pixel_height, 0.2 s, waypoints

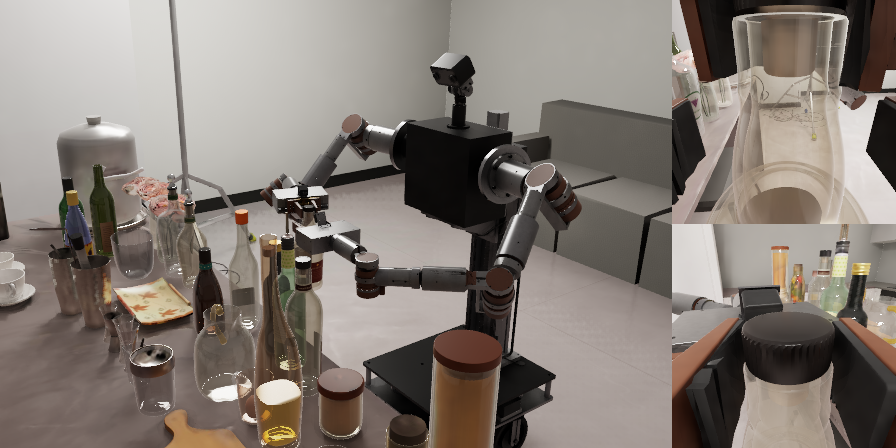R -74 601 1743, 26 1 -97, -97 0 -26, 32. L -73 638 1739, -52 0 86, 86 1 52, 72. Base. Camera 842, 0 34 94, 100 0 0

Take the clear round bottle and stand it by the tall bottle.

R308212241500500500489 L309225204500500499490 B500500500
